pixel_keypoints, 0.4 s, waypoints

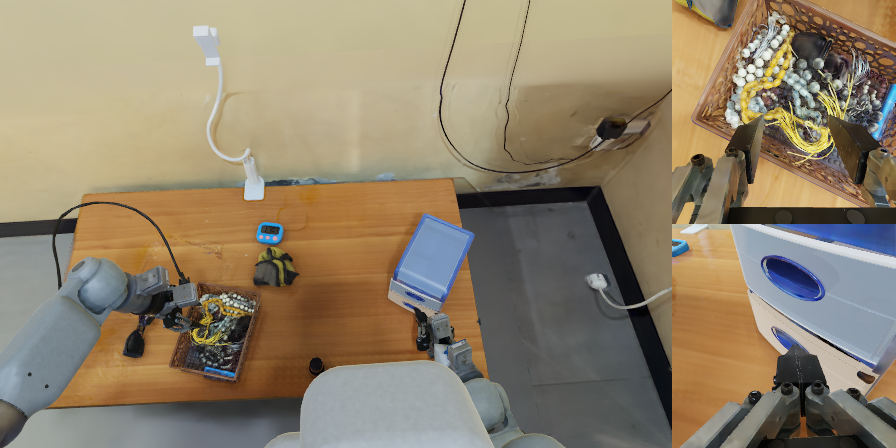R 193 209 1230, -30 -48 83, 94 -29 17, 0. L -313 210 1166, 40 34 85, 27 85 -46, 51. Camera 1216, -1 -50 -87

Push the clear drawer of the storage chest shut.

R603678495574631494582626495 L352609505382660497386611501
